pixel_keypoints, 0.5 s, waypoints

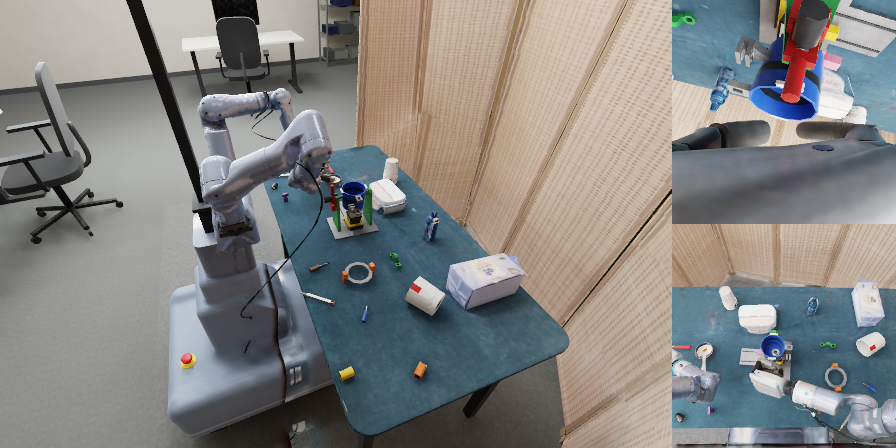R -15 -168 1177, 69 45 57, -42 -40 81, 20, tips -7 110 107, -24 130 133, -28 82 82, -48 88 81, -64 89 70. L -97 -287 1568, 2 77 63, 24 -62 75, 8, tips -18 110 99, -2 121 132, 8 89 66, 27 85 67, 45 85 61. Camera 873, -1 -76 -65

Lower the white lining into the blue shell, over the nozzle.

R472406500499436496493430504t500500500 L455387514451418512452424504t500500500i500500500
